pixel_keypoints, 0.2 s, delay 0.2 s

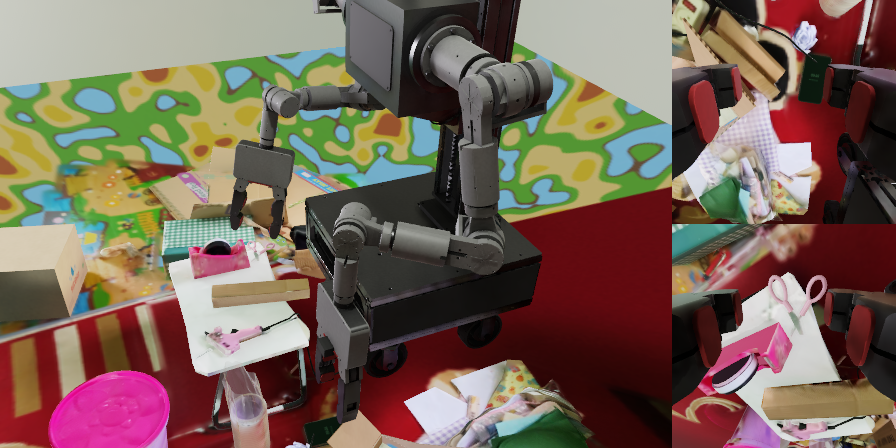R -261 14 2009, -17 86 47, 97 22 -5, 106. L -2 407 1468, -6 83 55, -35 -53 77, 106. Base. Camera 1435, 0 -83 -56

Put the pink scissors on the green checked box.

R423475509407519514444523513 L502701500490727500509785500 B500500500
